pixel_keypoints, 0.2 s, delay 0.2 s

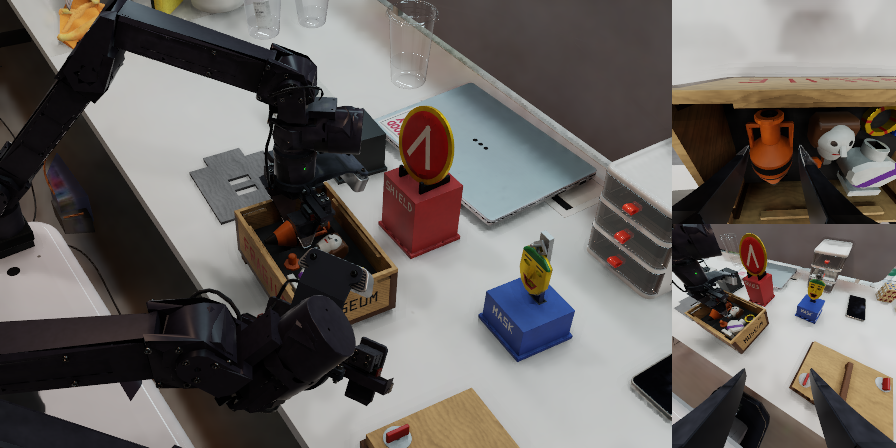R 9 120 911, 44 -8 90, 85 35 -39, 67. L -56 5 1251, 0 76 66, 46 58 -67, 56. Camera 890, 0 -75 -66

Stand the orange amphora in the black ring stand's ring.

R454708500472644501546696499 L461413504473531506453489502
